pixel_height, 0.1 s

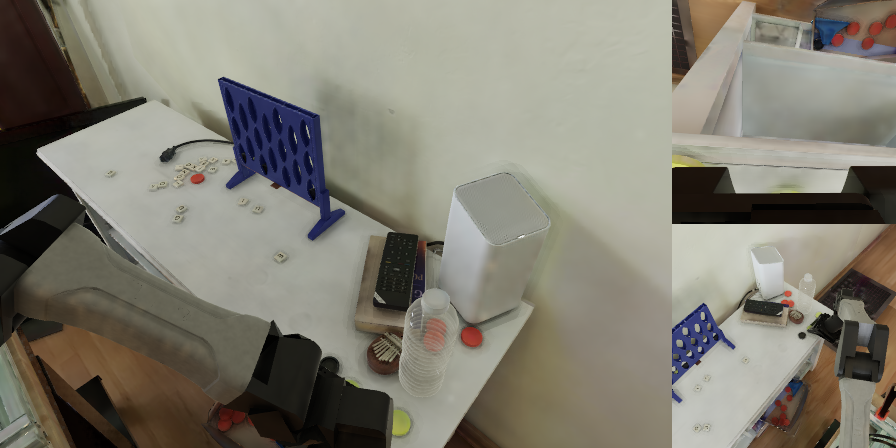R -8 570 260, 17 93 33, -85 -4 53, 28. Camera 585, -3 69 72, 100 5 0

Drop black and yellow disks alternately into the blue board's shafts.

R348368068491481484493
